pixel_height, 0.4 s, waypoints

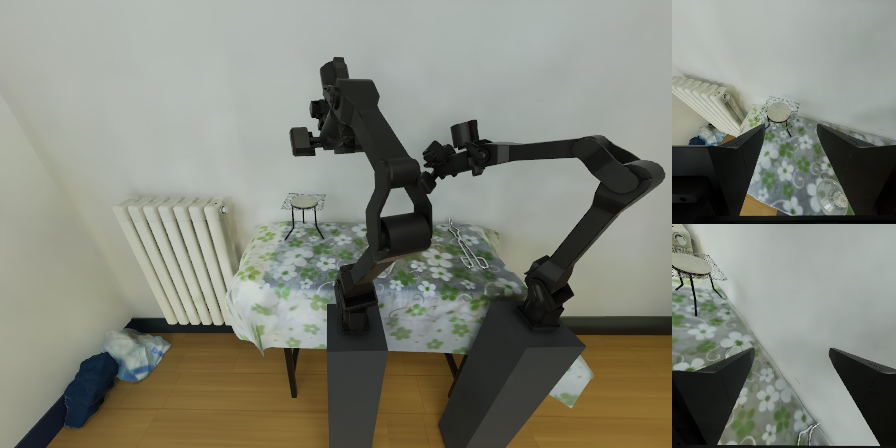R 289 259 817, -46 45 76, 63 -44 64, 86. L -31 152 664, -25 56 79, 95 0 30, 60. Camera 520, 0 49 87, 100 0 0

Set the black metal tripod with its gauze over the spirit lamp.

R394172256528475487501 L324152367
